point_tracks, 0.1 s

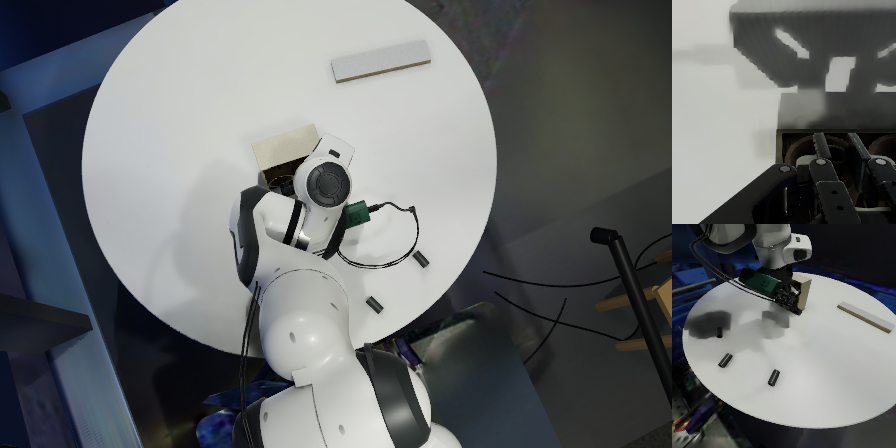R -56 -93 1232, -13 -10 99, -94 32 -9, 18. Camera 1212, 0 -25 -97
0: (314.8, 181.8, 1.114)
1: (317.9, 177.4, 1.234)
2: (300.8, 182.9, 1.230)

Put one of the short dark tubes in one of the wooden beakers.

0: (315.4, 180.4, 1.128)
1: (315.4, 178.0, 1.248)
2: (306.4, 180.9, 1.246)
